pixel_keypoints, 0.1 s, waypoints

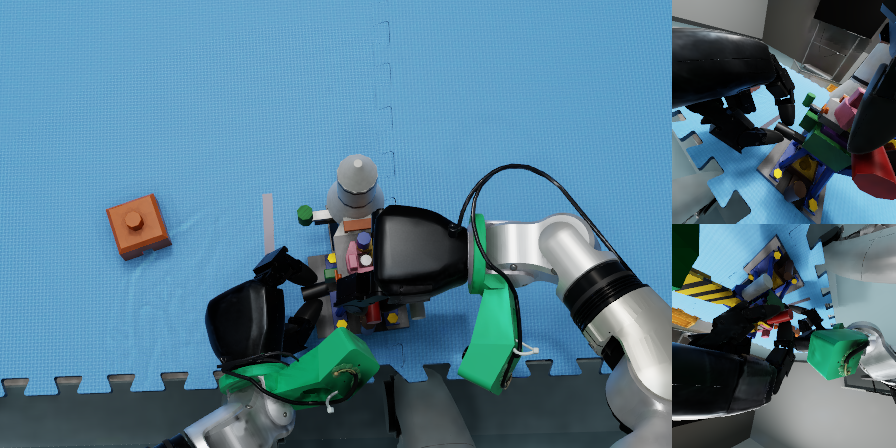R 33 75 921, -37 36 85, -90 6 -42, 14, tips -2 71 132, -1 92 130, -43 38 56. L -29 72 991, 45 -19 87, 23 97 9, 15, tips 11 -76 131, 10 -94 131, -37 -38 67. Camera 1040, 0 -29 -96

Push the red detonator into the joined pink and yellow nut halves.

R589555500555610503511617496t500500500i500500500m500500500 L414650501475616500471589501t500500500i500500500m500500500
